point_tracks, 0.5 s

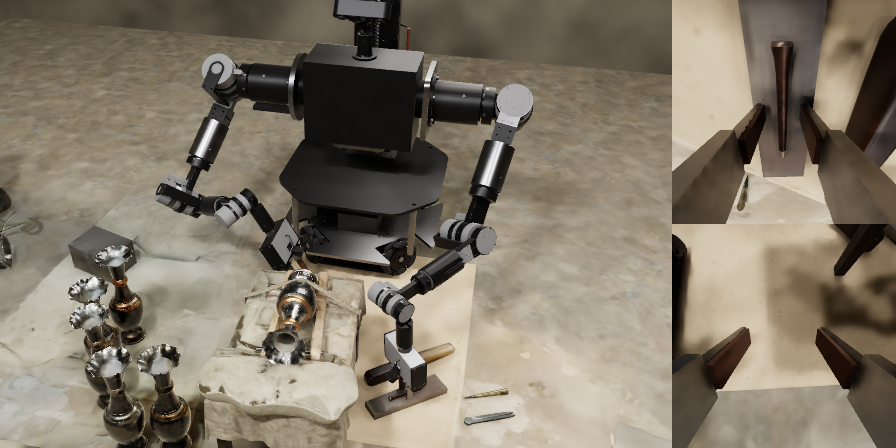R -103 153 2014, 49 78 39, -24 55 -80, 58. L 187 447 1806, 7 80 59, -44 -51 74, 30. Camera 1426, 0 -83 -56
0: (280.6, 244.5, 1.967)
1: (305.0, 267.4, 2.045)
2: (297.7, 283.4, 1.983)
10: (405.0, 360.0, 1.735)
11: (400.9, 384.1, 1.825)
12: (410.5, 397.1, 1.788)

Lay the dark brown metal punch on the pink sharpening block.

0: (280.6, 244.5, 1.966)
1: (305.0, 267.6, 2.044)
2: (297.8, 283.2, 1.983)
10: (404.8, 348.6, 1.711)
11: (400.7, 373.6, 1.801)
12: (410.4, 386.5, 1.764)
